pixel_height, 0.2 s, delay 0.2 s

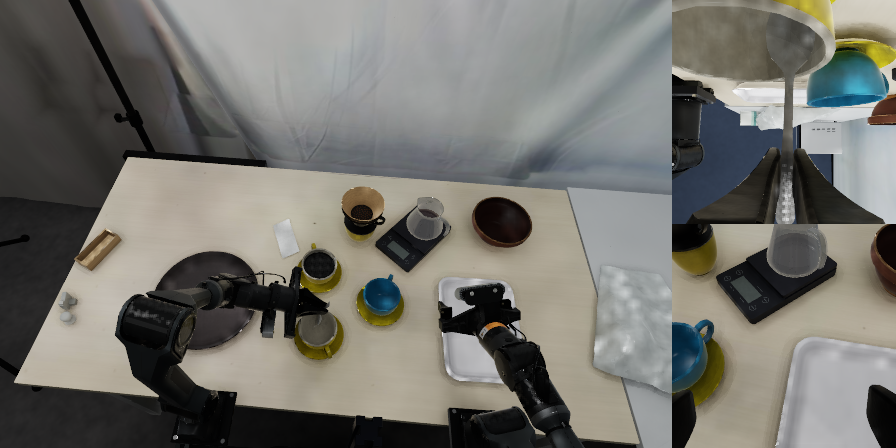R 293 828 349, -11 67 73, 99 0 15, 99. L -21 893 365, 89 46 -4, 6 -2 100, 7. Camera 1023, 1 83 56, 100 -2 0

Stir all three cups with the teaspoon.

R465304195500500500501 L312323124498500501493
